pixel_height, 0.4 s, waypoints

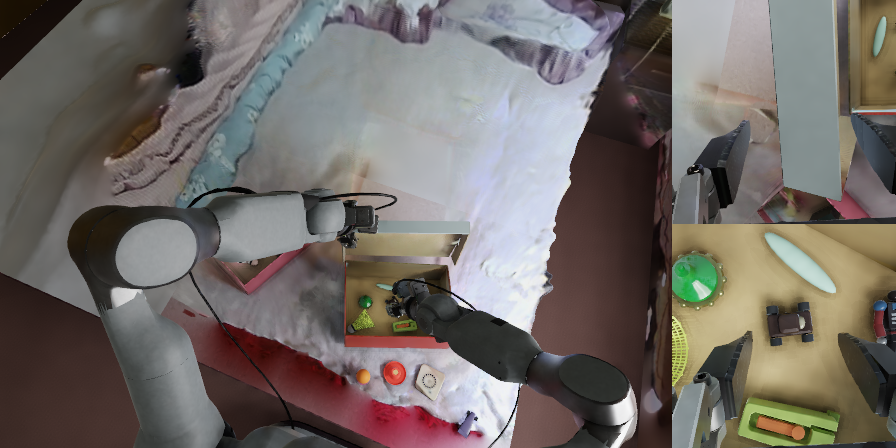R 184 1229 343, -15 93 34, 91 -1 42, 58. L 50 944 463, 25 89 37, -2 39 -92, 65. Camera 1289, 0 90 44, 100 0 0

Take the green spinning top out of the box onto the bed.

R379300103496520500505 L356226345500500500499
